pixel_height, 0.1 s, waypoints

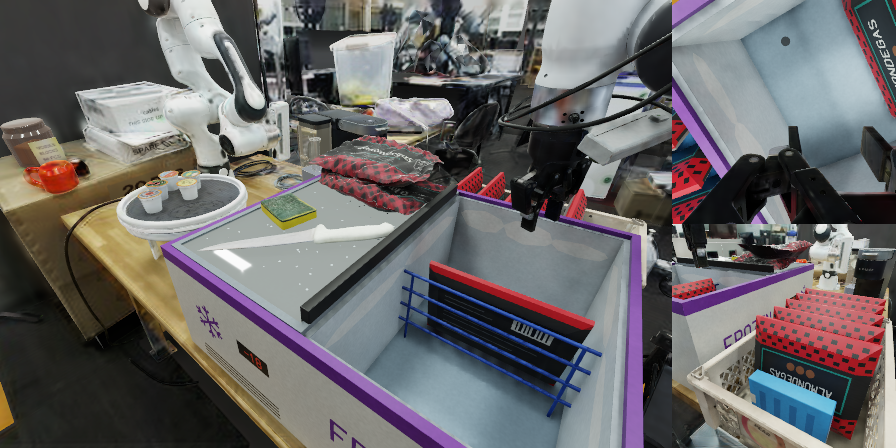R 339 269 474, 13 99 5, -91 14 -39, 49. Camera 553, -1 50 87, 100 1 0

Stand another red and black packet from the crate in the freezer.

R550210285500513499501
